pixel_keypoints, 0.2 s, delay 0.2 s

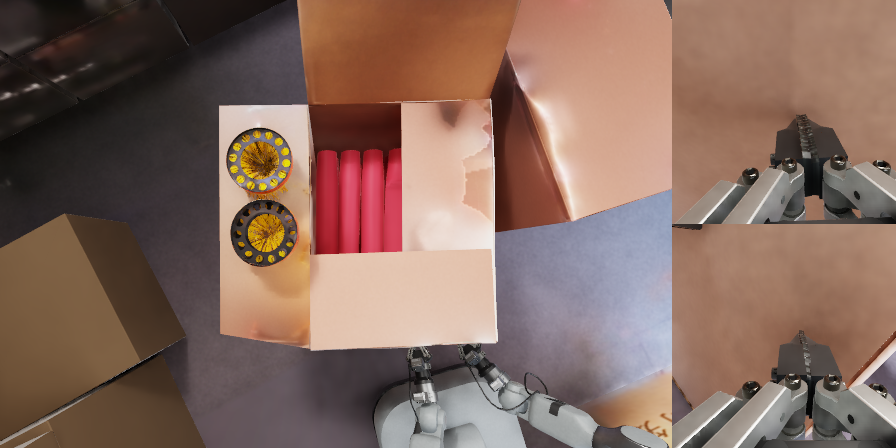R 421 378 1367, -57 -71 41, 67 -69 -26, 0. L 284 379 1355, -10 -90 42, 89 -27 -37, 0. Camera 1794, 0 -8 -100

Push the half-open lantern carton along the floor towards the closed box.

R638689500612650501616645501 L587702501583650502578651502
